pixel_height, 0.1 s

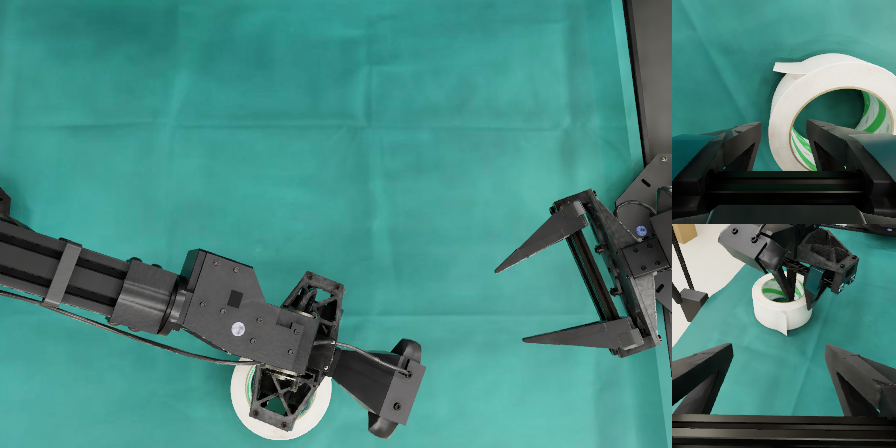R 194 603 58, -91 25 -32, -33 1 94, 65. L -18 727 13, 2 100 -2, -36 -1 -93, 34. Camera 780, 3 98 21, 100 -3 0

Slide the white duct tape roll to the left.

R521301178500500500500 L297350042501500503498
